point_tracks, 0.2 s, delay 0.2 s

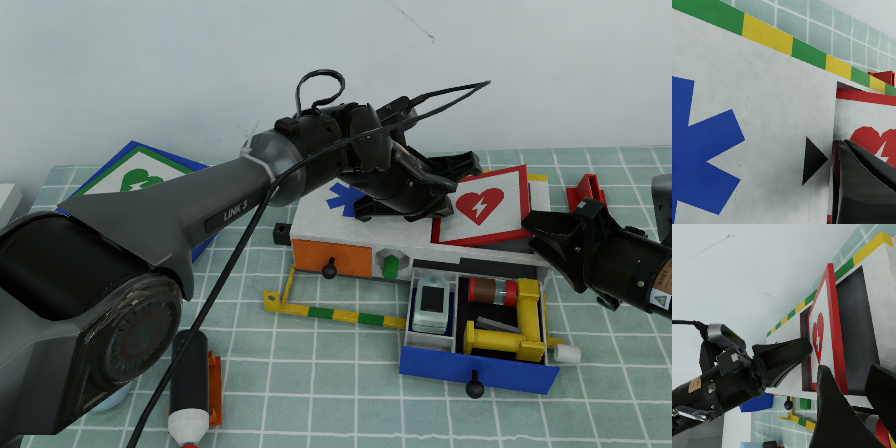R 213 8 588, -56 -34 75, 44 65 62, 27. L 124 -22 652, 58 23 78, 80 -34 -49, 0. Camera 557, -4 -66 -75
0: (653.6, 279.1, 0.497)
1: (535.1, 216.5, 0.573)
2: (544.9, 245.3, 0.602)
10: (390.5, 173.9, 0.558)
11: (450.6, 201.7, 0.647)
12: (435.2, 207.9, 0.657)

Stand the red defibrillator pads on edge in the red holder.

0: (637.1, 271.1, 0.507)
1: (523.4, 210.4, 0.583)
2: (533.3, 238.7, 0.612)
10: (392.3, 174.4, 0.558)
11: (452.1, 203.1, 0.647)
12: (436.6, 209.2, 0.657)
